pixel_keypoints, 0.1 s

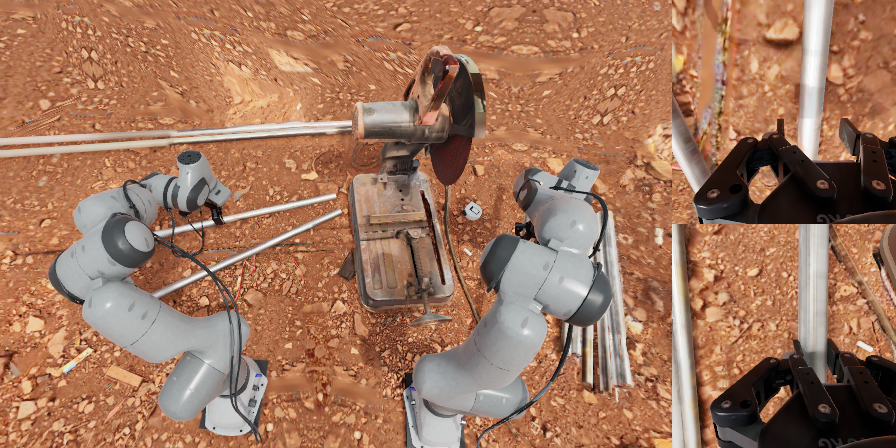R 621 83 1199, -12 71 70, -93 -32 17, 28. L -433 -31 1370, -1 48 87, -27 -84 46, 60. Camera 1249, 2 -48 -87

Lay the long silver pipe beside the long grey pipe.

R707498494691538496685535492 L377461503384476501387498505
